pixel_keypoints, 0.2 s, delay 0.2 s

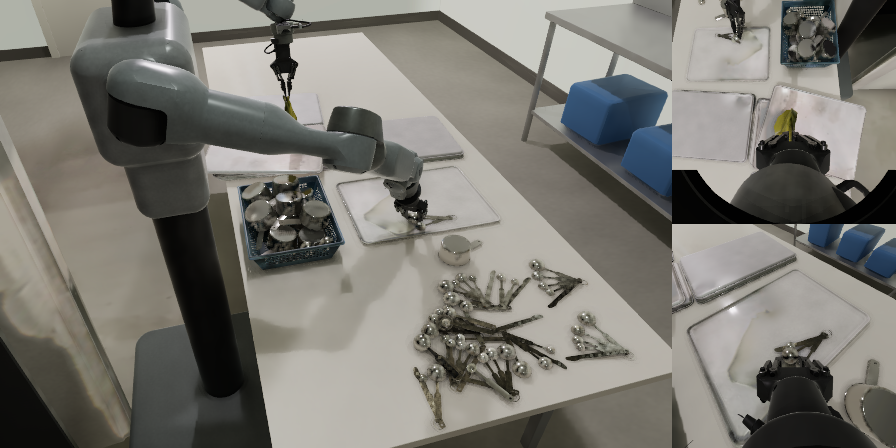R 232 -16 1484, 22 40 89, 91 25 -34, 40. L -165 -434 1692, 7 90 42, -97 16 -19, 9. Camera 928, -1 -78 -62

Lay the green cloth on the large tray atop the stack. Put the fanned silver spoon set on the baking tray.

R574466502566488503588496501 L422293519424346518429345517
